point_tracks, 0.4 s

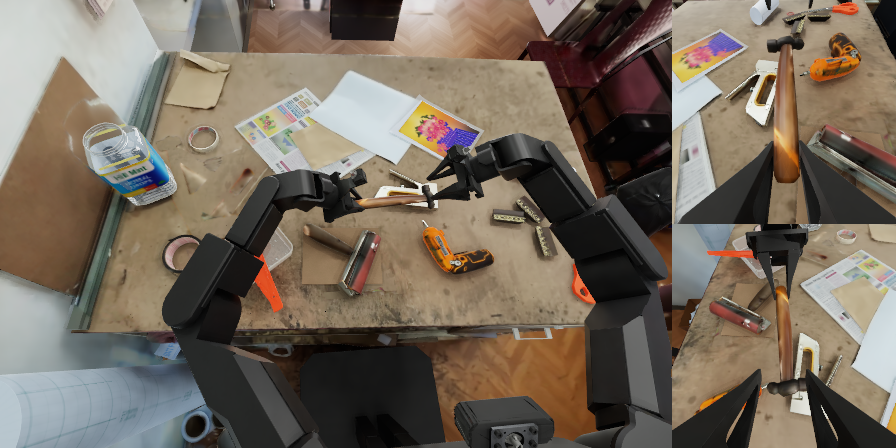R 225 -85 702, -74 30 59, -6 -92 39, 47. L 55 -48 744, 75 14 65, 15 91 -38, 25. Base. Camera 765, 4 -39 -92
0: (488.7, 165.2, 0.631)
1: (437.0, 200.1, 0.689)
2: (431.5, 174.6, 0.715)
10: (320.1, 193.9, 0.666)
11: (360.3, 212.6, 0.735)
12: (357.0, 196.0, 0.752)
base: (0.000, 0.000, 0.000)

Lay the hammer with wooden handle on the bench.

0: (488.4, 165.4, 0.630)
1: (436.7, 200.3, 0.688)
2: (431.2, 174.8, 0.715)
10: (324.6, 192.0, 0.666)
11: (363.6, 208.2, 0.738)
12: (362.5, 200.7, 0.746)
